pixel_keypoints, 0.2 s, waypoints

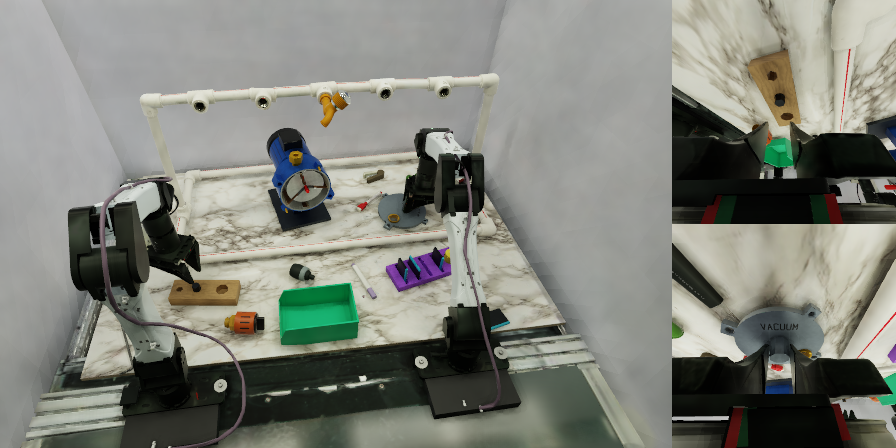R 220 -57 1281, 0 69 72, -9 72 -69, 28. L -349 115 1019, 1 71 70, 24 -68 69, 33. Camera 886, 0 -72 -70

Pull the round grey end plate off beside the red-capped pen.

R578426496572470487573476502 L342520500362557502349586497
